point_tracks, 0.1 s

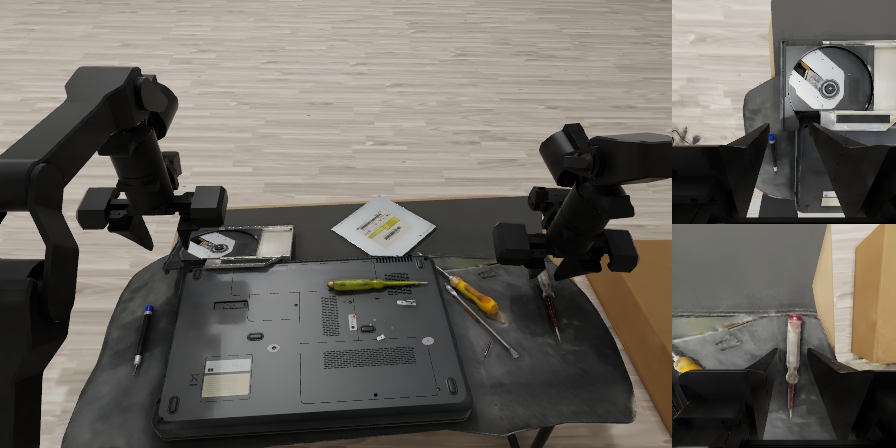R 320 76 722, 0 61 79, 100 6 -5, 34. L -244 28 684, -1 70 71, 100 -2 3, 48. Camera 583, 0 -72 -70
0: (577.1, 226.1, 0.627)
1: (527.6, 272.9, 0.723)
2: (563.7, 275.1, 0.720)
10: (144.7, 179.7, 0.598)
11: (191.4, 242.9, 0.685)
12: (143.9, 243.8, 0.683)

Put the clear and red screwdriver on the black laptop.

0: (574.9, 231.7, 0.634)
1: (537.7, 278.1, 0.729)
2: (551.0, 278.9, 0.728)
10: (144.7, 179.7, 0.598)
11: (191.5, 242.8, 0.685)
12: (143.9, 243.7, 0.683)
